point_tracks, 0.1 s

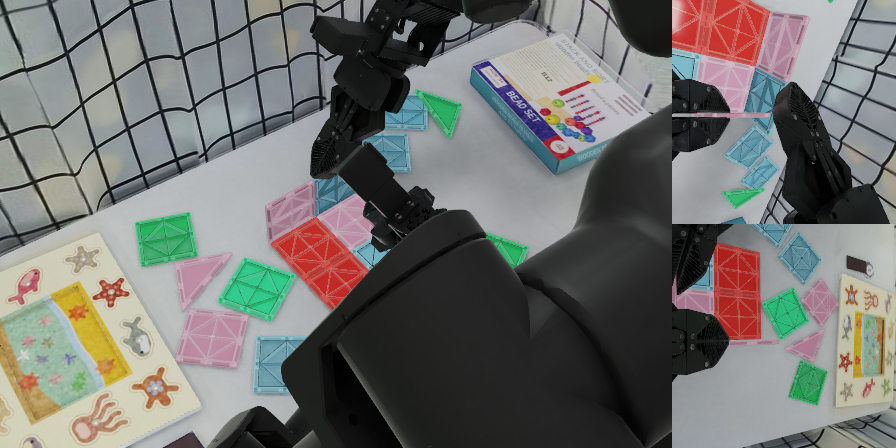R -21 -73 1073, -47 78 41, -60 -62 50, 0. L 56 -26 1075, -24 -23 94, 71 -71 1, 6. Camera 872, 0 -64 -77
0: (364.9, 87.3, 1.024)
1: (324.5, 171.7, 1.068)
2: (315.2, 162.5, 1.078)
10: (409.6, 225.2, 0.962)
11: (386.5, 196.3, 1.075)
12: (372.2, 210.7, 1.075)

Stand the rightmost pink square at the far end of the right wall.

0: (366.2, 90.0, 1.026)
1: (326.6, 174.4, 1.071)
2: (317.3, 165.2, 1.081)
10: (421.8, 214.8, 0.962)
11: (390.8, 195.2, 1.076)
12: (379.1, 205.2, 1.074)
